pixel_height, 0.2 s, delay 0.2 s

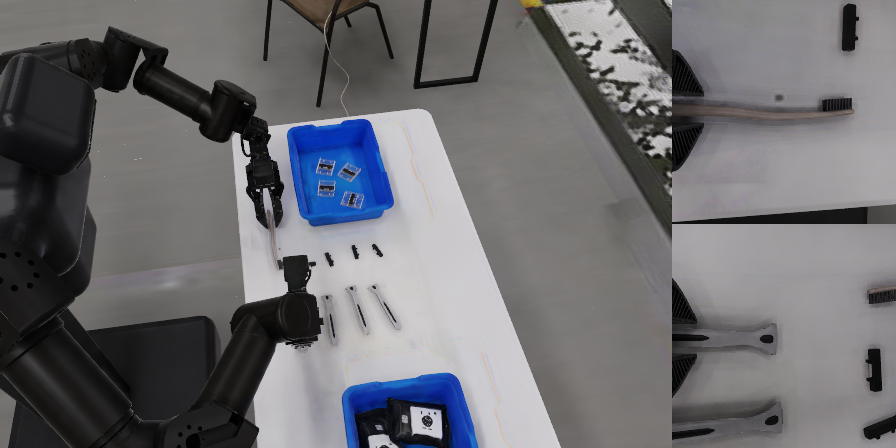R -80 1142 554, -4 93 38, 99 0 12, 21. L -169 1146 849, 8 91 -40, -98 0 -20, 18. Camera 1163, 0 81 59, 100 0 0

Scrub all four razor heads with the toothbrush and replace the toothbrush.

R302328019499501499479 L270221022500499501482
